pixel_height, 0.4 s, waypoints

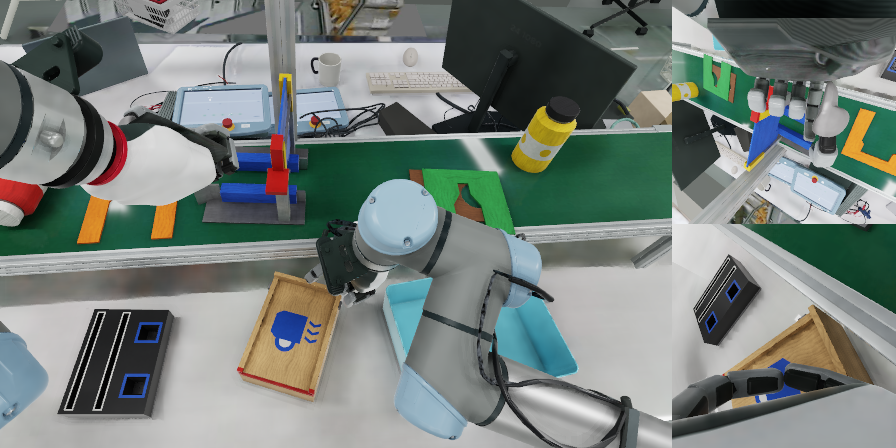R -10 660 326, -78 62 -2, 47 61 64, 0, tips -24 112 197, -22 127 202, -33 93 138, -54 91 136, -77 93 132. L -209 370 394, -33 20 92, 44 90 -4, 18, tips 4 111 194, 7 147 197, 21 107 130, 41 110 127, 63 116 119. Camera 825, 4 83 56, 100 -5 0

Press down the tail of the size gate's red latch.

R313276165500500500500i500500500m500500500r500500500 L236104438488471443507t500500500i500500500m500500500l500500500
